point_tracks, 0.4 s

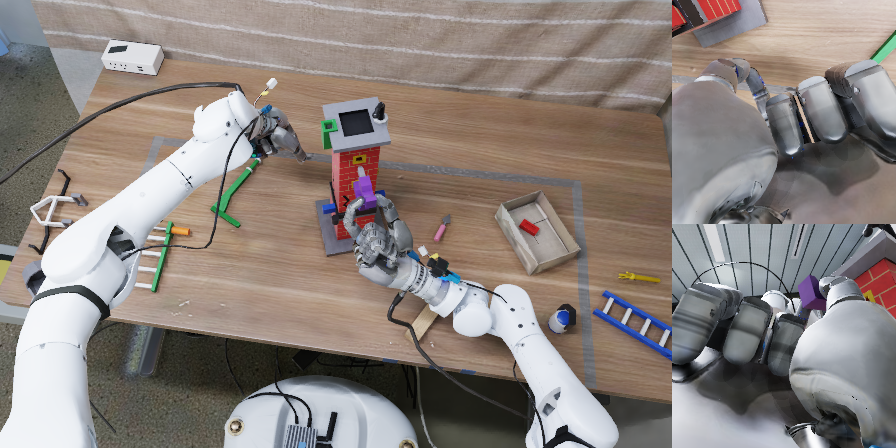R 57 -42 944, -13 -84 -53, 97 -22 11, 16, tips -46 -149 231, -45 -172 231, -20 -143 135, 1 -143 131, 21 -149 124. L -67 -134 1164, 43 72 54, -37 -41 83, 0, tips -57 162 212, -58 167 214, -32 149 122, -11 151 120, 9 156 112. Camera 1116, 0 -48 -88
0: (376.0, 256.3, 1.007)
1: (359.6, 201.5, 0.942)
2: (380.0, 197.1, 0.946)
3: (-0.046, -0.149, 0.231)
4: (-0.045, -0.172, 0.231)
5: (-0.020, -0.143, 0.135)
6: (0.001, -0.143, 0.131)
7: (0.021, -0.149, 0.124)
10: (276.2, 112.5, 1.099)
11: (302.7, 158.4, 1.173)
12: (305.8, 161.4, 1.156)
13: (-0.057, 0.162, 0.212)
14: (-0.058, 0.167, 0.214)
15: (-0.032, 0.149, 0.122)
16: (-0.011, 0.151, 0.120)
17: (0.009, 0.156, 0.112)

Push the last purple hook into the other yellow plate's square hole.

0: (375.9, 255.2, 1.007)
1: (363.9, 199.5, 0.942)
2: (375.2, 197.0, 0.944)
5: (-0.020, -0.142, 0.135)
10: (276.2, 112.6, 1.099)
11: (302.8, 158.5, 1.173)
12: (305.8, 161.5, 1.156)
13: (-0.057, 0.161, 0.213)
